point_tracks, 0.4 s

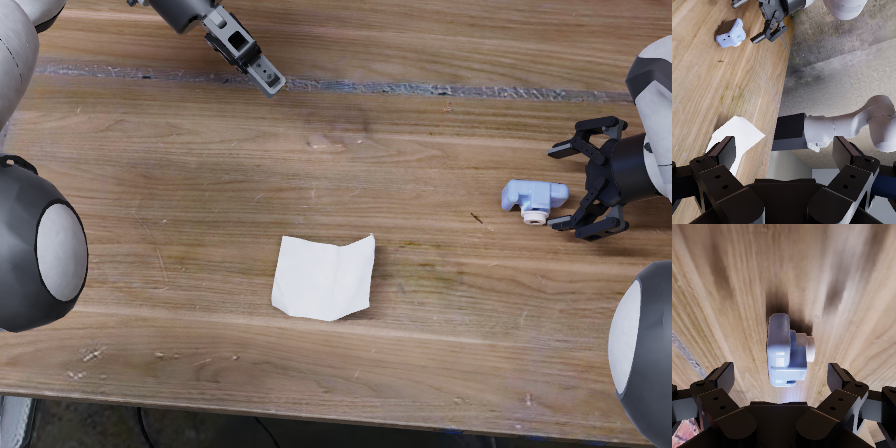R 276 -45 1098, -59 16 79, -7 96 -25, 85. L -68 -150 954, 68 72 14, 10 9 -99, 85. Camera 1047, 0 -41 -91
0: (638.5, 167.7, 1.003)
1: (556.0, 149.0, 1.111)
2: (555.5, 228.5, 1.084)
10: (196.9, 4.0, 0.938)
11: (275.7, 83.5, 0.902)
12: (272.7, 89.6, 1.006)

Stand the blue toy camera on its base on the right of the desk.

0: (675.3, 152.4, 0.932)
1: (582.0, 134.8, 1.039)
2: (582.7, 219.6, 1.011)
10: (197.0, 3.9, 0.938)
11: (275.8, 83.5, 0.902)
12: (272.8, 89.6, 1.006)
